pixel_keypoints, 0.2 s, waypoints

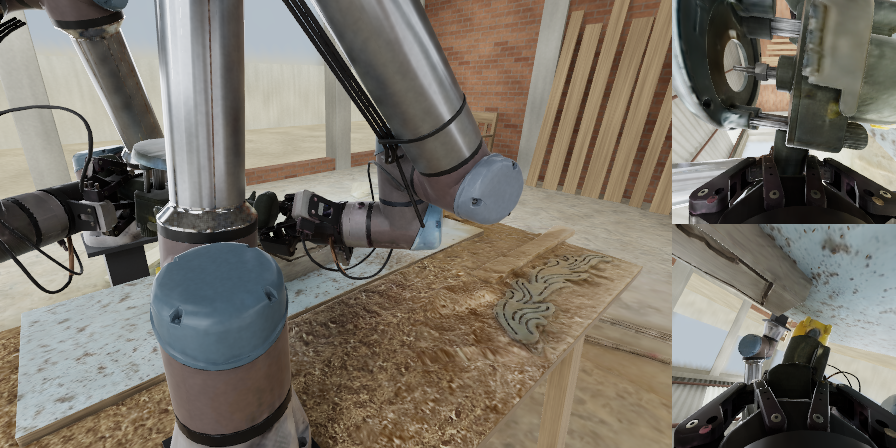R -144 -6 645, -95 -4 32, -26 67 -69, 61. L -368 -72 668, 27 -34 90, -1 93 36, 39. Camera 399, -1 -93 -36

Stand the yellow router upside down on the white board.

R483499501425485480416507523 L251473501308453491306437512
